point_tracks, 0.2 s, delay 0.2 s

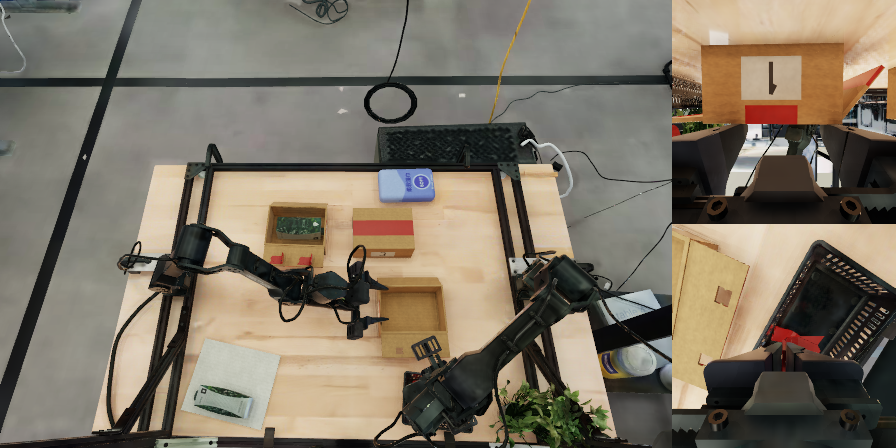R 219 343 879, 4 36 93, 39 85 -35, 2. L 116 195 991, 94 18 30, 4 -91 41, 68. Camera 1059, -2 -41 -91
0: (448.8, 382.7, 0.768)
1: (434.4, 377.4, 0.883)
2: (439.2, 387.4, 0.876)
10: (337.4, 297.5, 0.955)
11: (383.3, 286.2, 1.009)
12: (383.4, 321.8, 0.973)

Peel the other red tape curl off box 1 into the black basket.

0: (450.1, 390.5, 0.815)
1: (438.7, 388.0, 0.928)
2: (438.8, 397.4, 0.920)
10: (337.4, 297.4, 0.955)
11: (383.3, 286.1, 1.009)
12: (383.4, 321.7, 0.973)
